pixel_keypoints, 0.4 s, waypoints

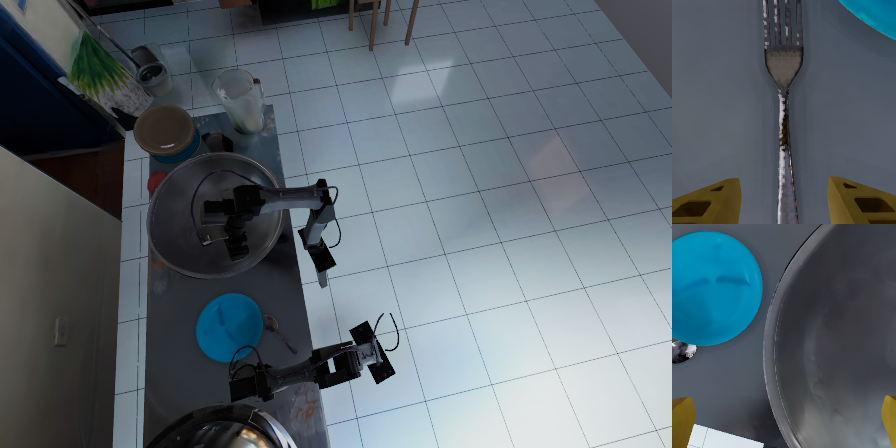R -346 62 1031, -43 54 72, -47 -82 33, 93. L -274 542 1128, -32 34 88, 36 -82 45, 39. Camera 1302, 0 -38 -93

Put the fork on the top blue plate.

L425733523424719518418740522
